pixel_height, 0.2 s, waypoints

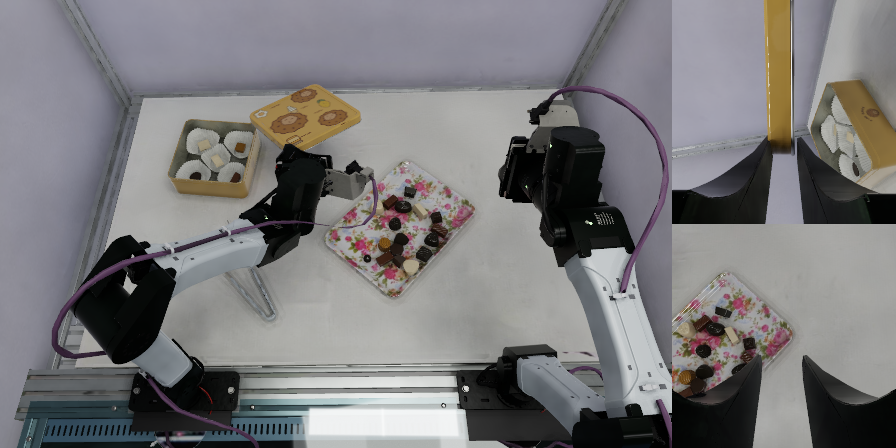R 283 681 482, -4 48 88, 100 6 2, 30. L -103 740 574, 7 25 97, 9 96 -25, 17. Camera 948, -2 87 49, 100 2 0

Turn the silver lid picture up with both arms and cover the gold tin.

R516177259495501493501 L263145201507458504483
